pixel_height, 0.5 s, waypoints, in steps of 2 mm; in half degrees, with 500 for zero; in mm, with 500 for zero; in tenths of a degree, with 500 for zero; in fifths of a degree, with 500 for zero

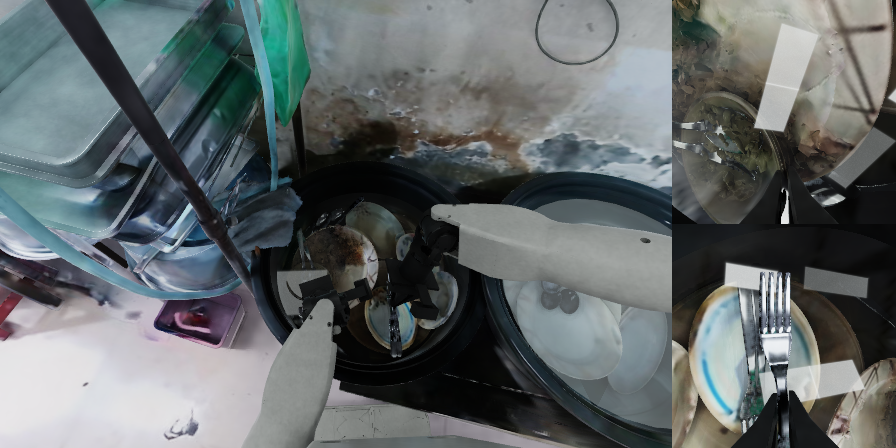R 130 709 211, -28 89 -37, -96 -28 4, 7. L -35 740 224, -9 92 38, 31 39 -87, 4. Base. Head -3 60. Camera 1511, 0 87 49, 100 0 0

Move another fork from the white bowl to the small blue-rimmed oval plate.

R394311393499501500493 L320299386500500500498 B500500500
